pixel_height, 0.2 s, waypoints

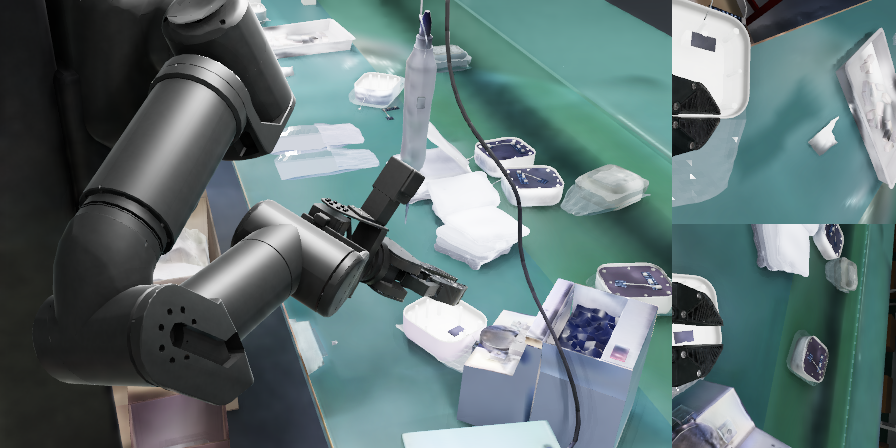R 158 652 915, 71 56 43, 52 0 -85, 18. L -225 698 1767, 19 69 69, 96 0 -27, 4. Camera 754, 0 51 86, 100 0 0

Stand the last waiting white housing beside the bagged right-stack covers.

R454290102500500500501 L234083057500500500496
